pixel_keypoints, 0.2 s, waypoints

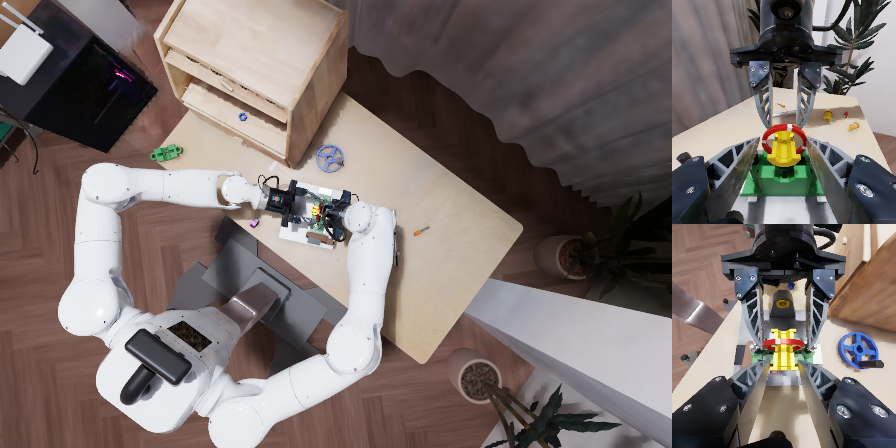R -22 -33 1141, -48 -7 87, 22 -97 5, 35. L -64 -41 1148, 92 23 33, -22 97 -5, 56. Camera 1280, 0 -5 -100

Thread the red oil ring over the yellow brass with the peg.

R511486493491488495492479493 L443466500478489501481472499
